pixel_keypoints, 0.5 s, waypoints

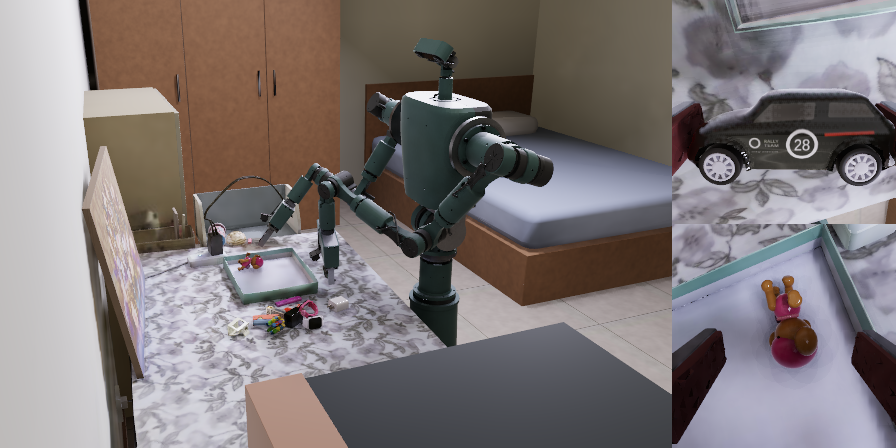R -235 55 2122, -59 81 5, -6 -11 99, 59. L -20 145 1978, 3 85 52, -15 -51 85, 75. Camera 872, 0 -94 -34

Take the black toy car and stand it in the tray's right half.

R449481500427528498428523502 L490502464482526472473553484
